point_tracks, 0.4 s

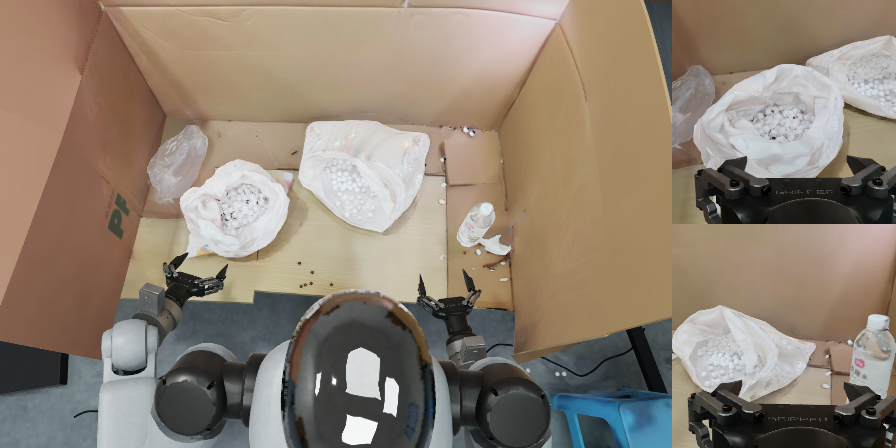R 252 113 1119, -11 -78 62, 99 -11 4, 102. L -308 83 1120, 26 -51 82, 95 27 -13, 102. Camera 1274, 0 -37 -93
0: (454.4, 316.1, 1.045)
1: (416.2, 273.8, 1.117)
2: (466.2, 268.2, 1.121)
10: (181.5, 289.8, 1.022)
11: (231.3, 265.6, 1.112)
12: (184.8, 251.5, 1.128)

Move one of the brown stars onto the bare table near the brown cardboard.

0: (470.1, 320.8, 1.025)
1: (430.1, 277.5, 1.097)
2: (481.0, 271.8, 1.102)
10: (202.3, 285.8, 1.047)
11: (238.9, 263.9, 1.148)
12: (213.1, 256.1, 1.157)
